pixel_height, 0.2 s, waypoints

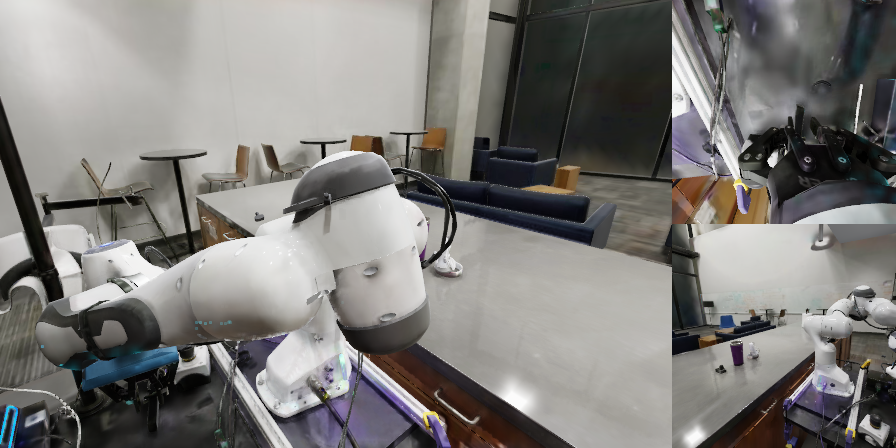R -391 555 500, 0 100 0, -89 0 -45, 36. Camera 618, -1 34 94, 100 2 0

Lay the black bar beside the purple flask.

R151410037501500499501
